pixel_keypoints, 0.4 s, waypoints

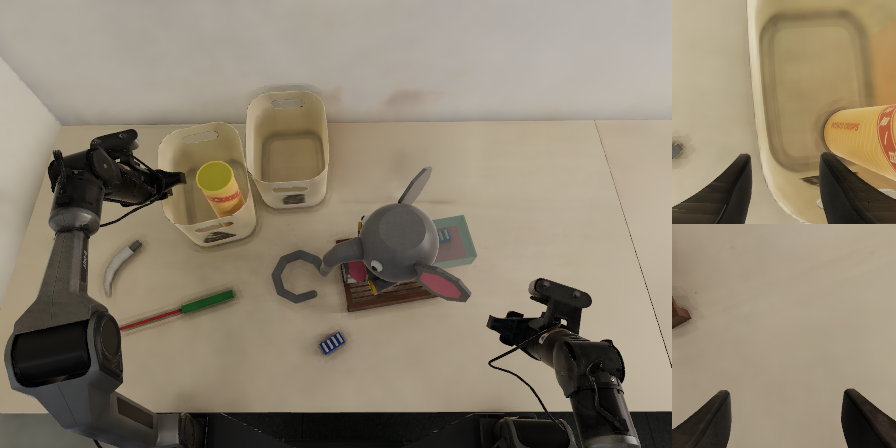R 326 183 747, 9 5 99, 95 30 -10, 57. L -340 -62 820, 4 5 100, 98 -20 -3, 36. Camera 915, -1 -42 -91

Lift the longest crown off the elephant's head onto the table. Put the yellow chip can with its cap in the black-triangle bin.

R735665499688638501730664494 L289454539334454534305466533
